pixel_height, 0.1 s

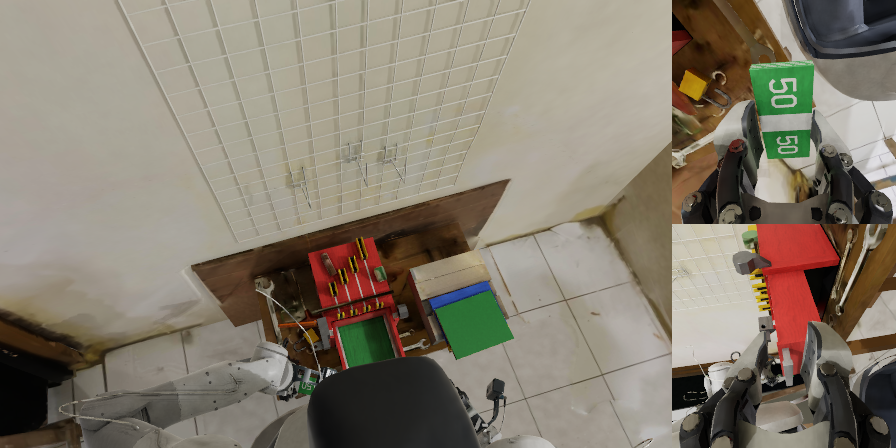R 264 1351 157, -52 15 84, 2 99 -16, 29. L -110 1363 154, 21 98 -2, -24 3 -97, 44. Camera 1481, -1 91 41, 100 1 0

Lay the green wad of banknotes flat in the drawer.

R454376127502507498499 L303381152503500497456
